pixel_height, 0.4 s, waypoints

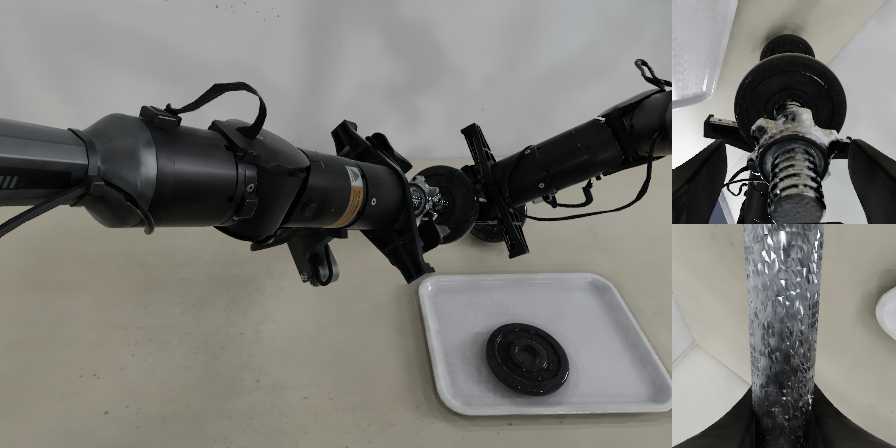R 127 372 443, -78 61 16, 27 55 -79, 22. L 77 298 371, 61 54 58, -40 -43 81, 75. Camera 487, -1 66 75, 100 2 0

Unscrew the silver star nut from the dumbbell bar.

R442212115500500500478 L413201189419428421467
